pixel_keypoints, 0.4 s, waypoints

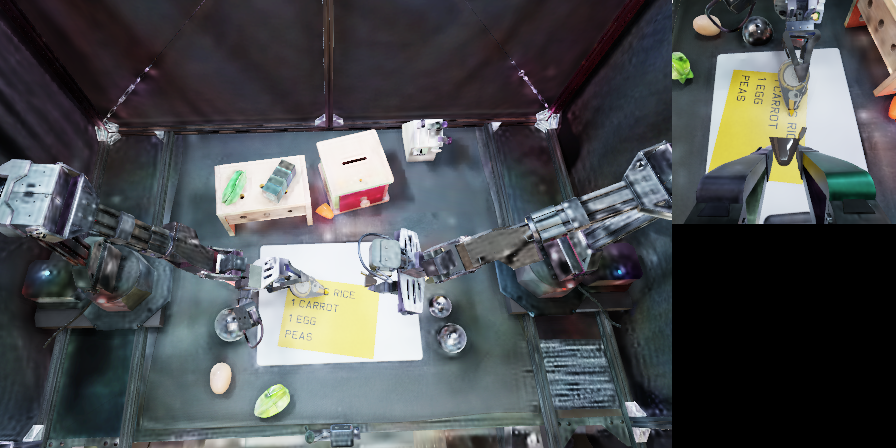R 71 112 836, -64 29 71, 3 -92 40, 18. L -75 124 941, 77 26 59, 64 -29 -71, 14. Camera 972, 1 -40 -92

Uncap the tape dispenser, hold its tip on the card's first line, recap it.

R584566500536593504536579496 L415562472468578478462581468
